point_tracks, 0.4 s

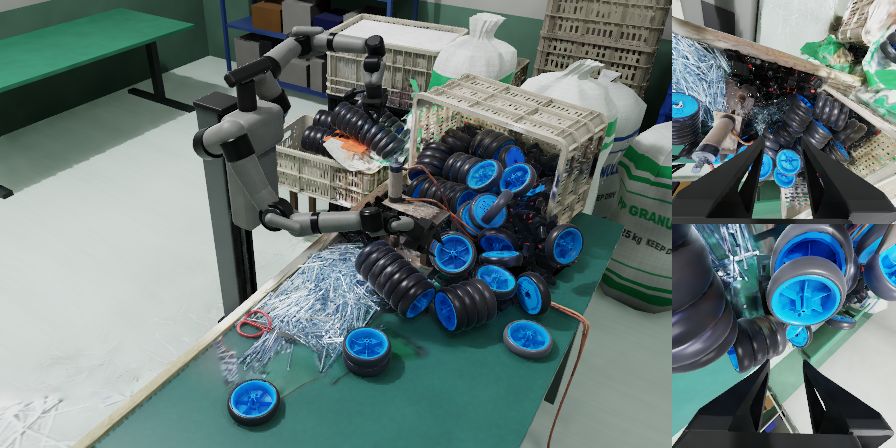R 303 74 1779, 71 53 45, 56 -82 8, 41. L 146 -370 2068, 17 76 63, 32 -64 70, 44. Camera 1287, 0 -83 -56
0: (410.4, 227.5, 1.724)
1: (431.1, 257.1, 1.776)
2: (442.2, 240.3, 1.781)
10: (373.5, 87.2, 1.993)
11: (380.3, 113.6, 2.091)
12: (375.4, 123.0, 2.046)

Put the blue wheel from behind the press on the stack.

0: (412.3, 226.7, 1.738)
1: (428.0, 254.7, 1.807)
2: (442.7, 240.8, 1.797)
10: (373.5, 87.2, 1.993)
11: (380.3, 113.6, 2.091)
12: (375.3, 123.1, 2.046)
